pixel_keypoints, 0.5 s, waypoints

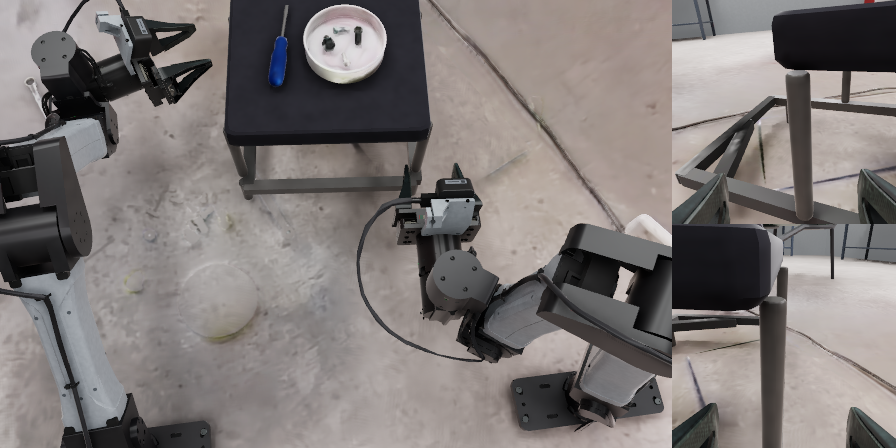R 128 -66 817, -4 -93 36, 100 -4 1, 64. L -208 -259 886, 90 -41 14, 43 86 -28, 63. Camera 883, -1 -36 -93

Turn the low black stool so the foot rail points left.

R590549510557424513621427508 L293282523379276519361210527
